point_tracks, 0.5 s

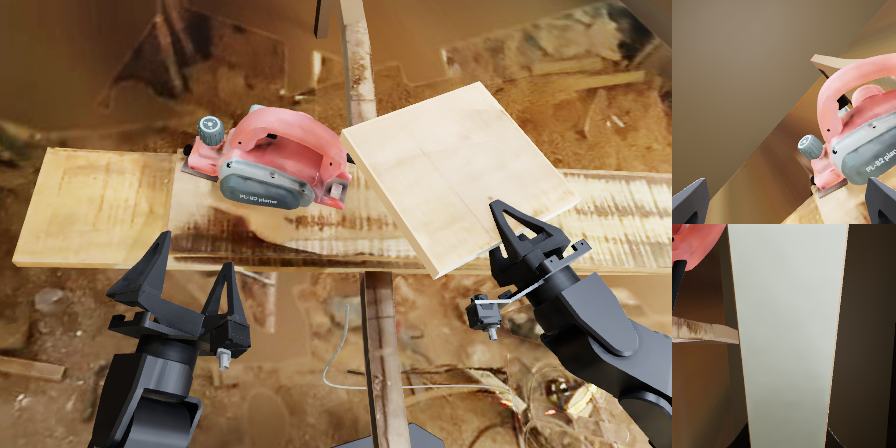R 185 -11 547, -49 -80 36, 15 -48 -86, 18. L -147 36 498, 14 -88 45, 62 44 66, 79. Camera 694, 13 -47 -87
0: (564.2, 303.2, 0.504)
1: (488.5, 222.4, 0.564)
2: (503.2, 205.9, 0.531)
10: (160.9, 374.9, 0.444)
11: (232.1, 275.4, 0.531)
12: (155.7, 238.7, 0.466)

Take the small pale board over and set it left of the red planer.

0: (529.4, 240.2, 0.519)
1: (432.3, 187.0, 0.542)
2: (438.6, 177.5, 0.525)
10: (147.8, 360.8, 0.432)
11: (239.0, 278.0, 0.524)
12: (207.5, 230.6, 0.440)
